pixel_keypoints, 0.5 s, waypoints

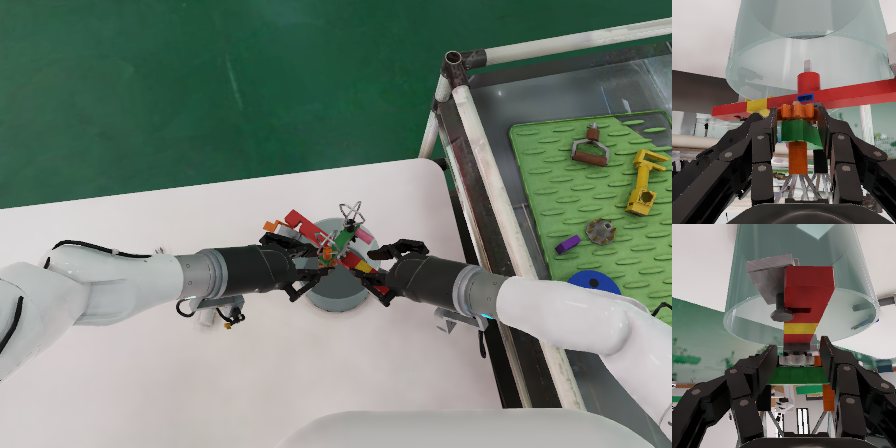R 49 69 923, -58 -10 81, -61 71 -36, 36. L -22 65 921, 63 -2 77, -47 -80 37, 33. Camera 1037, 0 -40 -92

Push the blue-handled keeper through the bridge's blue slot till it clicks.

R571576507535539508513578507 L437564499485548493491563506
